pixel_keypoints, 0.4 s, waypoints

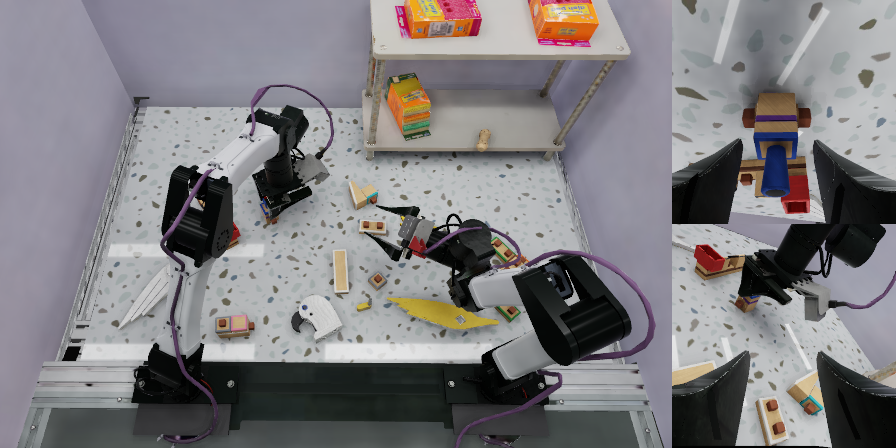R 79 -8 918, -91 -39 13, 38 -92 -5, 54. L -154 -43 1068, -1 50 87, 46 77 -44, 58. Camera 961, 1 -49 -87

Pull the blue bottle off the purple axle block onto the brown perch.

R595529500533517500546471500 L429428504443494503428453506
